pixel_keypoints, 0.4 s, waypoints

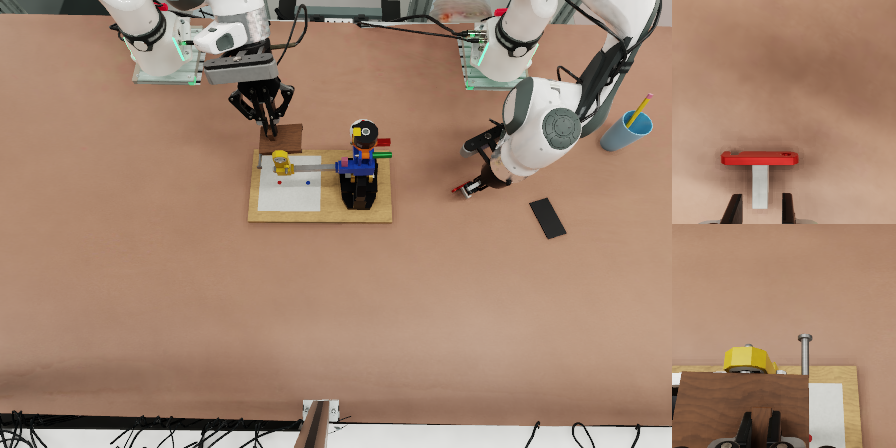R -138 -199 764, 12 75 66, -99 6 11, 13. L 369 -96 966, -6 19 98, 89 -44 14, 28. Camera 936, 0 -32 -95

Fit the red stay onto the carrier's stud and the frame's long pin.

R415274506439359503430361503 L655434528640449524627459526
